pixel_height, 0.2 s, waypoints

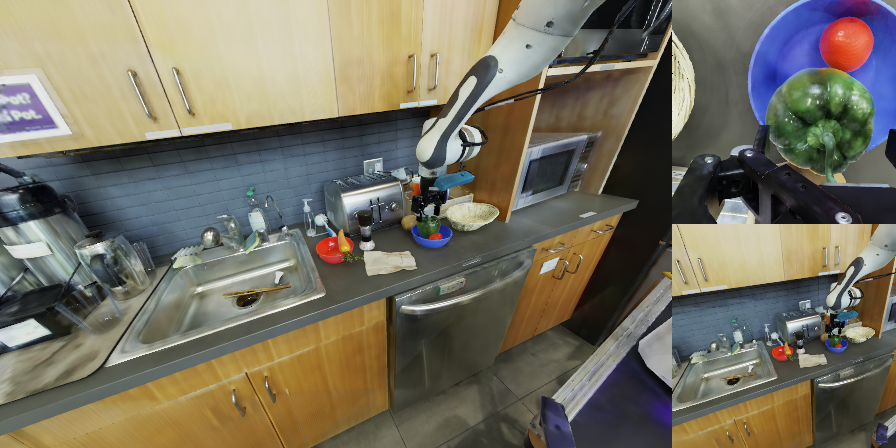R 307 365 731, -1 100 2, -90 0 -44, 84. Camera 600, -5 43 90, 99 12 0

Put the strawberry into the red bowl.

R434213274503521501466
